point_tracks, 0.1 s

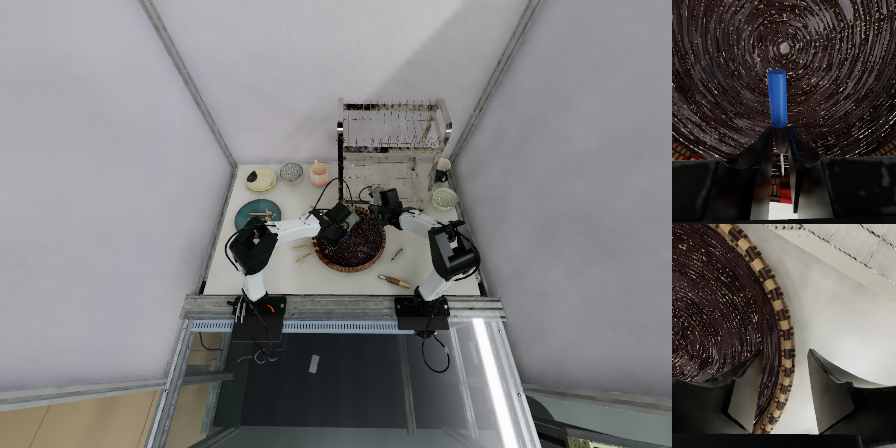R 188 -19 1068, -21 -11 97, 90 -40 15, 44. L 1 78 1025, 32 23 92, 65 65 -39, 13. Camera 979, -2 -50 -87
0: (390.4, 222.6, 0.951)
1: (372.3, 222.5, 1.063)
2: (385.0, 216.8, 1.073)
10: (326.0, 237.3, 0.915)
11: (338.8, 245.2, 1.018)
12: (333.6, 239.9, 1.032)

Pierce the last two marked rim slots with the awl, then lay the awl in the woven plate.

0: (389.8, 222.1, 0.954)
1: (371.7, 222.0, 1.065)
2: (384.4, 216.2, 1.075)
10: (326.0, 237.3, 0.915)
11: (337.8, 244.1, 1.021)
12: (334.7, 240.9, 1.029)
